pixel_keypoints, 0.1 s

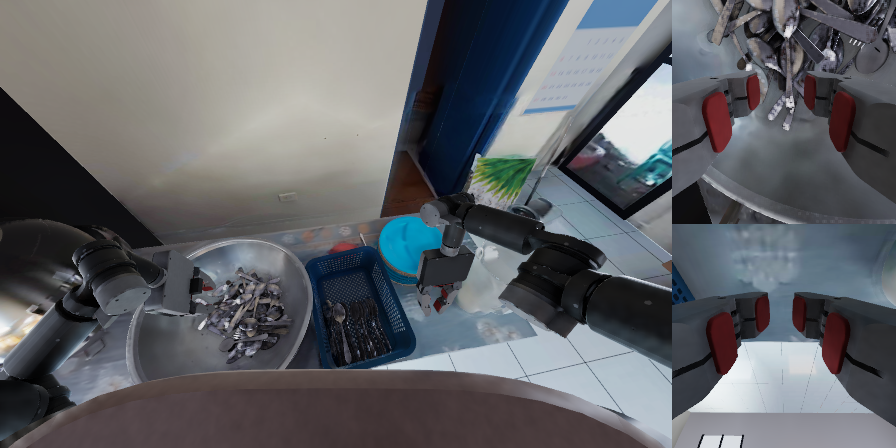R 332 300 794, 4 84 54, 99 -10 8, 32. L -423 248 763, -3 46 89, 15 88 -45, 56. Base. Head 0 50. Camera 873, 0 -63 -77

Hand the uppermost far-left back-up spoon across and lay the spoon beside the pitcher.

R602593500587630499603627501 L356598504375621511377598497
